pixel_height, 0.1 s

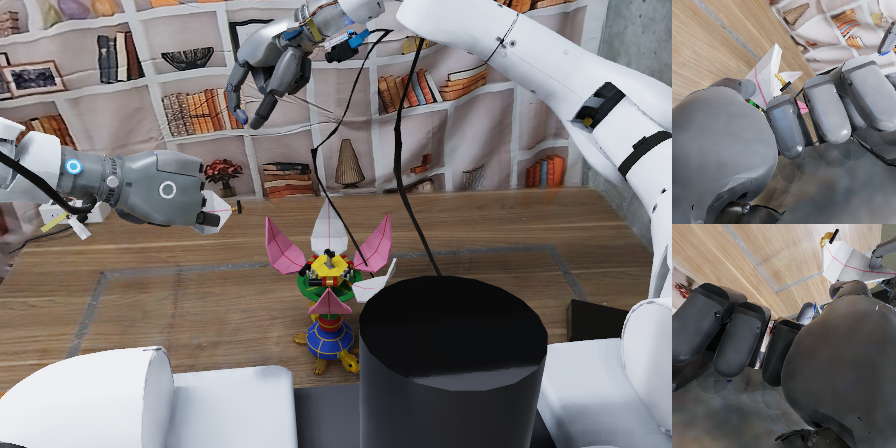R -124 346 714, -23 91 -36, 59 -16 -79, 22, tips -31 -156 225, -27 -184 226, -7 -148 128, 12 -151 122, 32 -151 116. L -206 453 630, -8 65 76, 98 -9 18, 2, tips -34 161 224, -36 170 224, -12 147 136, 10 150 133, 29 151 125. Camera 813, 0 59 81, 100 0 0

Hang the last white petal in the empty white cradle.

R248123467500500500502i500500500 L190226345482493494498t500500500i500500500r500500500
